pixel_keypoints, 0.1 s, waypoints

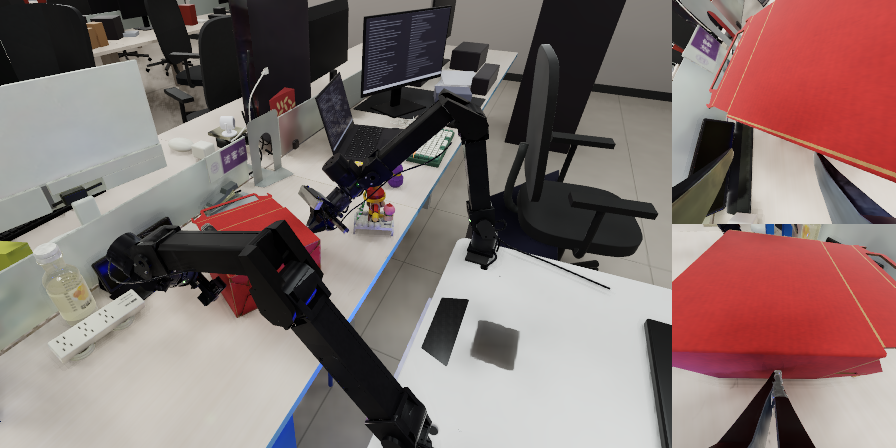R -77 24 1001, -70 71 -2, -58 -55 60, 0. L -289 93 853, 12 3 99, 70 70 -10, 87. Camera 688, 0 -81 -59

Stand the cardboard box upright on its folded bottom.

R501466500470519502466512502 L341571503386592502352537503
